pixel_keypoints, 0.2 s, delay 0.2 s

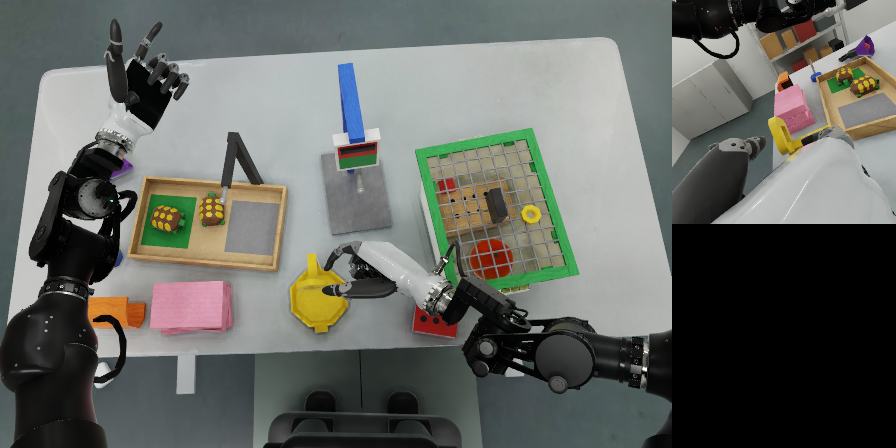R -11 85 796, -94 20 26, 4 -72 69, 33, tips 30 98 225, 39 150 226, 11 109 168, -6 123 161, -22 138 155. L -256 -273 761, 49 -77 -42, 19 -38 91, 94, tips -70 60 227, -75 178 213, -16 105 170, 1 120 164, 17 134 159. Camera 869, -5 -29 -96

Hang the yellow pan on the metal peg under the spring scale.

R564566505487606506489569503
